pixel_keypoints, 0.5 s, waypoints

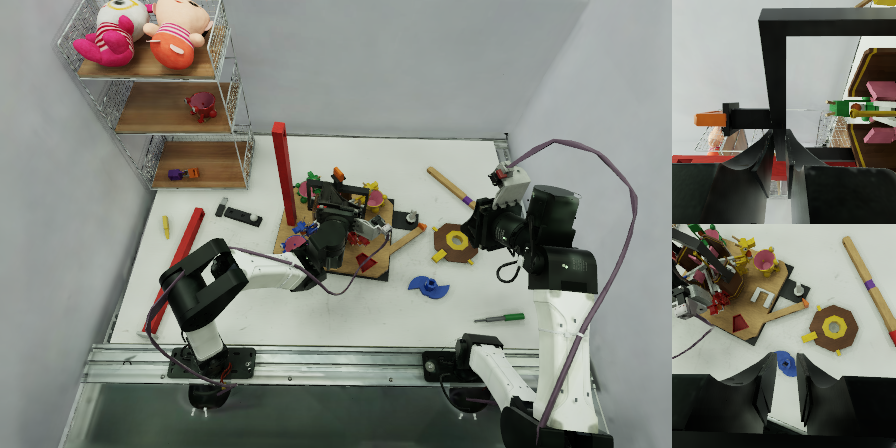R 284 3 771, -31 -38 87, 95 -21 25, 20. L -16 -85 895, 18 -85 50, -2 51 86, 12. Camera 953, 3 -51 -86

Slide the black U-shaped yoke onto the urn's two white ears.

R676540500627504501642499499 L484509502494456513494436491
